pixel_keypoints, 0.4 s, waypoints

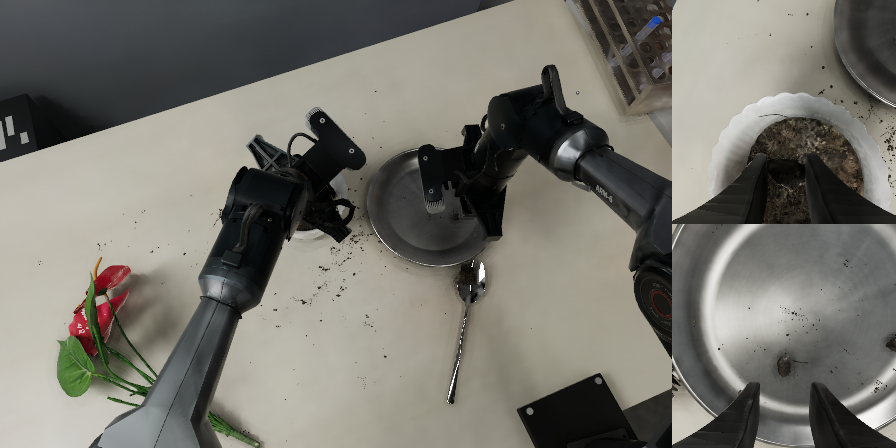R 187 -31 762, -5 37 93, -8 -93 37, 29. L -35 -54 710, 13 -15 98, 69 73 2, 22. Camera 749, 0 -38 -92

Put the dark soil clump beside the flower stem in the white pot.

R655409500631493499625444501 L461449510486443507476428508
